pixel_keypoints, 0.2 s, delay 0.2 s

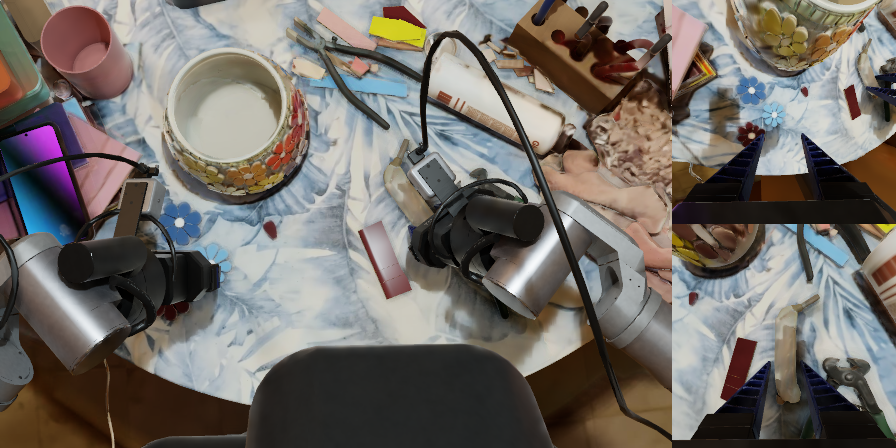R 118 -8 1104, -37 -17 91, 78 -60 20, 44. L -172 54 1014, 27 -9 96, 96 0 -27, 56. Camera 1107, 0 -16 -99

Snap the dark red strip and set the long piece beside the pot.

R636514485569515486608469488 L311590500386567501333566499
